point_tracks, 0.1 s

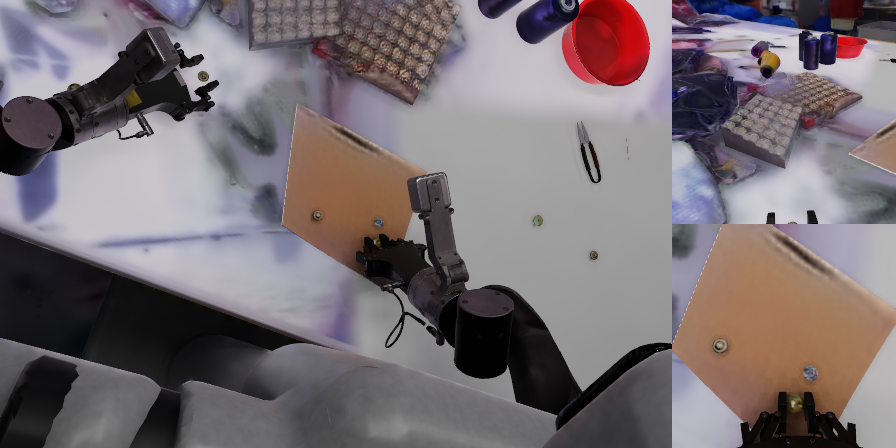R 59 28 920, -39 -36 85, 92 -18 35, 16. L -180 -197 866, 60 -41 69, 50 86 8, 32. Camera 867, 33 -11 -94
0: (420.6, 281.4, 0.818)
1: (366.3, 246.7, 0.913)
2: (389.4, 242.0, 0.926)
10: (125.0, 100.5, 0.783)
11: (209.6, 92.0, 0.868)
12: (189.4, 57.6, 0.864)

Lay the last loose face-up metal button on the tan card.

0: (418.6, 281.6, 0.821)
1: (366.6, 246.5, 0.918)
2: (385.6, 242.5, 0.928)
10: (127.1, 100.8, 0.790)
11: (211.0, 93.0, 0.874)
12: (190.8, 58.2, 0.870)
